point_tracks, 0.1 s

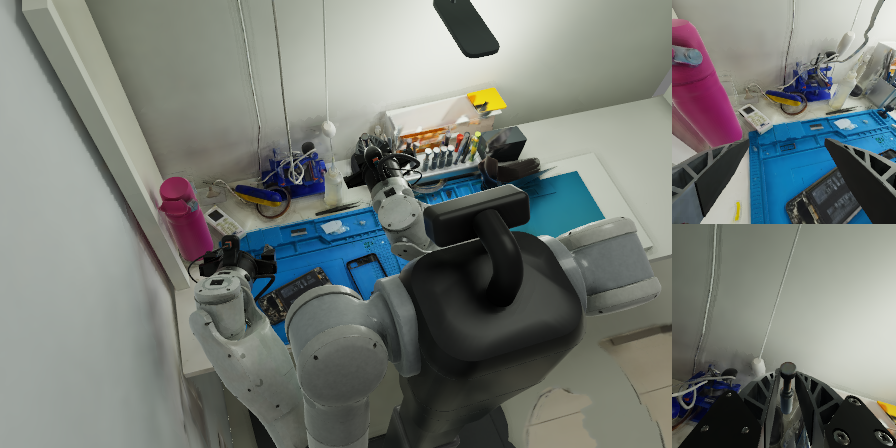R 66 -170 1161, -25 -71 65, 91 -41 -10, 15. L -187 56 1145, 3 -36 93, 100 -3 -4, 80. Camera 1168, 0 -54 -84
0: (385.0, 180.9, 1.083)
1: (359.9, 146.5, 1.163)
2: (375.0, 139.6, 1.160)
10: (234.4, 277.0, 1.033)
11: (269.6, 250.2, 1.143)
12: (222.0, 251.5, 1.147)

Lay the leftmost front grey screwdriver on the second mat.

0: (390.5, 186.6, 1.108)
1: (363.0, 155.3, 1.189)
2: (369.9, 149.0, 1.184)
